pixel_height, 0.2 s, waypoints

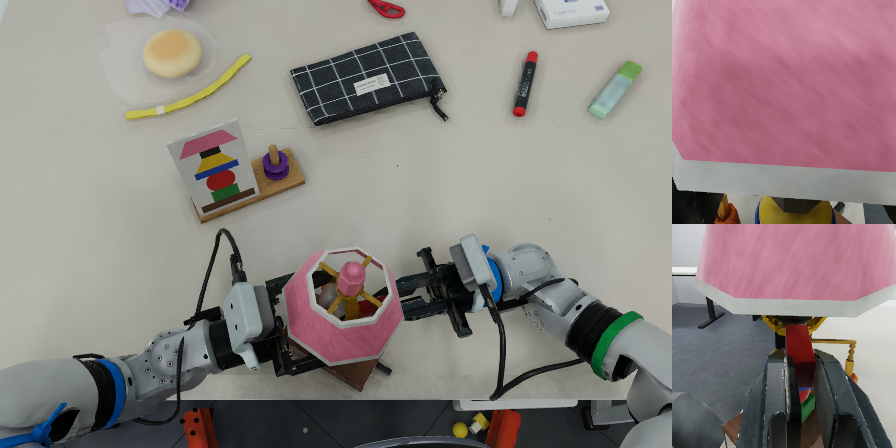R 49 549 172, -96 -10 -26, -26 -2 97, 14. L 4 526 160, 96 -6 28, 28 -1 -96, 65. Camera 671, 0 90 44, 100 0 0

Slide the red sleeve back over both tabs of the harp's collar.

R382304122500500500520 L340309145500500500505
